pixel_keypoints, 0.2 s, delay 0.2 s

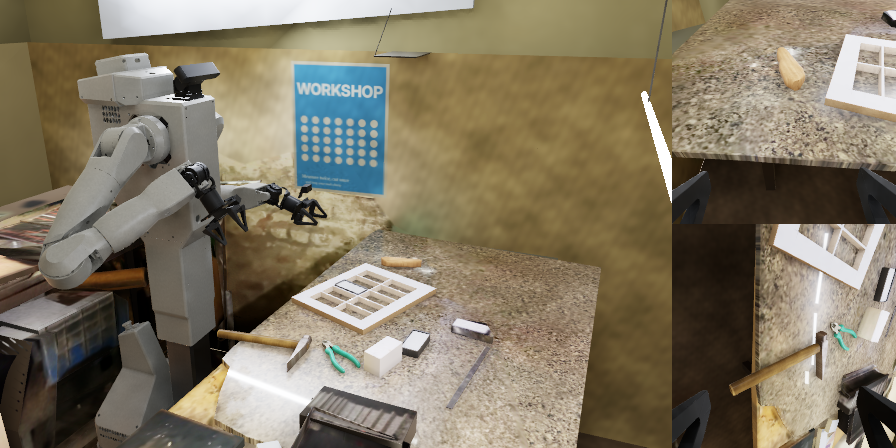R -303 32 1761, 54 84 7, 76 -44 -48, 89. L -62 -19 2211, 87 45 -21, -38 32 -87, 90. Base. Head -6 50. Camera 873, 0 -94 -34

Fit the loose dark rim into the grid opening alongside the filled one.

L457471500479499502488487498 B521498500
